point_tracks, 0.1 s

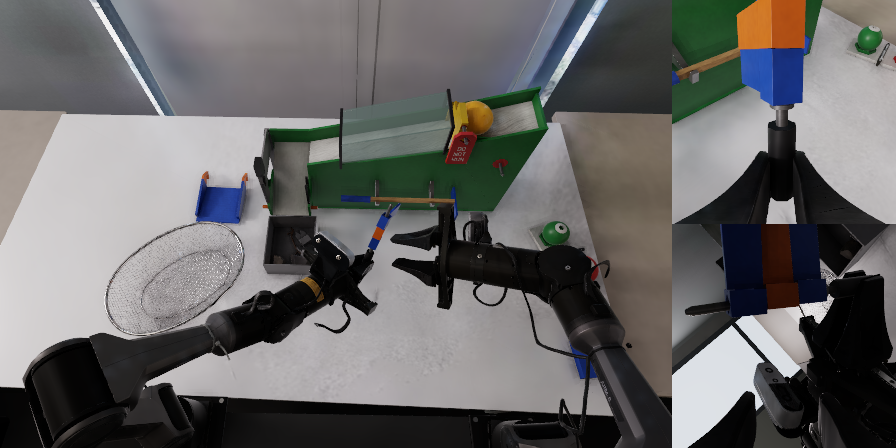R 103 43 631, -86 -10 50, 9 94 34, 36. L 52 74 743, 68 -30 67, 69 58 -44, 14. Camera 875, -2 -46 -89
0: (480.0, 262.4, 0.571)
1: (400.6, 234.8, 0.622)
2: (401.7, 266.9, 0.641)
10: (318.4, 290.3, 0.663)
11: (370.5, 269.5, 0.736)
12: (357.4, 258.2, 0.751)

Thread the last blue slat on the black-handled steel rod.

0: (480.0, 262.4, 0.571)
1: (400.6, 234.6, 0.622)
2: (401.7, 267.0, 0.641)
10: (309.5, 275.4, 0.667)
11: (355.3, 254.4, 0.752)
12: (348.4, 246.7, 0.757)
